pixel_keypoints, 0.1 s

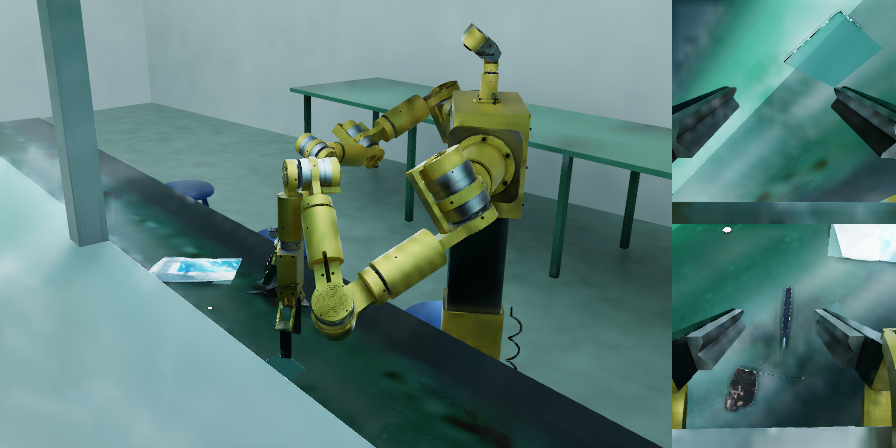R -192 147 1940, -45 84 30, -3 -35 94, 71. L -95 259 1474, -2 95 32, 13 -32 94, 91. Camera 859, 0 -94 -34

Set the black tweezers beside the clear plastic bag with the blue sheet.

R450527501429589503431571499 L455606500
